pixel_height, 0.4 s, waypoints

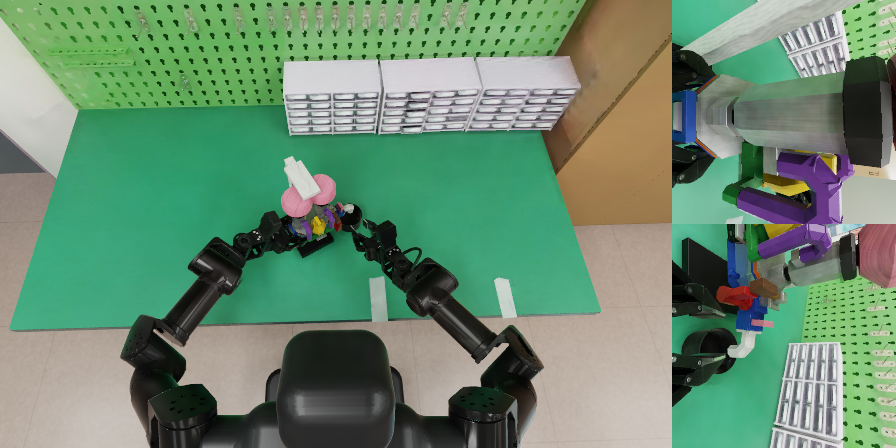R 67 1113 547, -50 34 80, 86 5 51, 38. L -100 1119 546, 77 41 50, 51 8 -86, 56. Camera 1248, 0 89 45, 100 0 0

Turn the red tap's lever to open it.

R346237135513500512496 L304228129500500500487
